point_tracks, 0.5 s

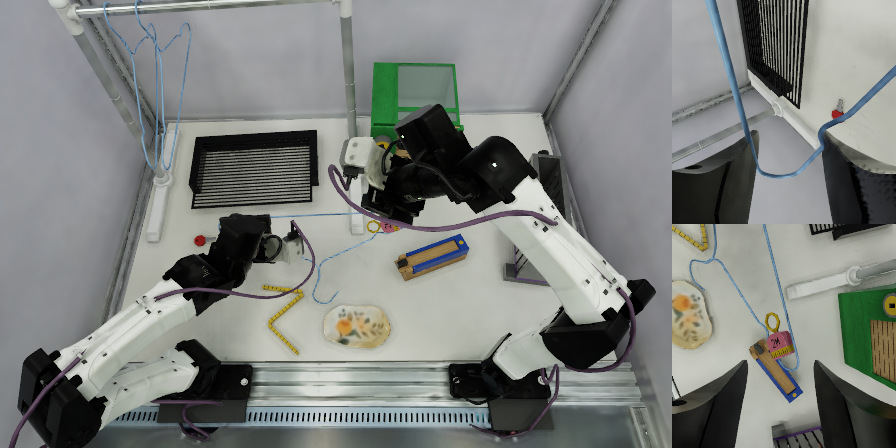R 87 -43 764, -54 8 84, 23 -94 24, 51. L -202 8 922, 8 -41 91, 8 91 40, 51. Camera 980, -4 -50 -87
0: (436.6, 189.3, 0.663)
1: (381.9, 218.5, 0.756)
2: (390.3, 180.5, 0.772)
10: (221.9, 254.9, 0.813)
11: (242.6, 243.0, 0.936)
12: (236.9, 212.3, 0.908)

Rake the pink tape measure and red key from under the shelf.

0: (436.7, 189.4, 0.663)
1: (382.0, 218.4, 0.755)
2: (390.3, 180.7, 0.772)
10: (245.7, 245.1, 0.810)
11: (267.5, 208.0, 0.904)
12: (264.5, 196.6, 0.883)
